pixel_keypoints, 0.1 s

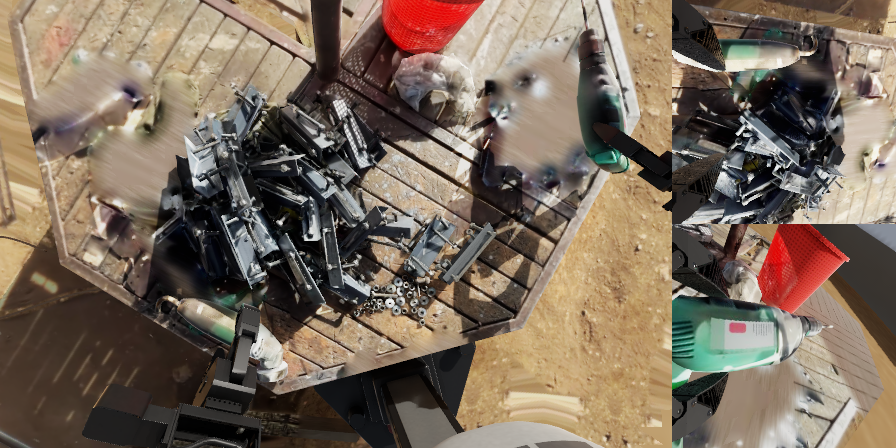R 530 -195 648, -46 -73 50, 76 -3 65, 82. L -172 168 537, -20 -38 90, 50 -83 -24, 92. Camera 752, 3 -3 -100

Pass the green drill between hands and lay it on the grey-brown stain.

R812396524755338560768344503 L392739539410618540382695526
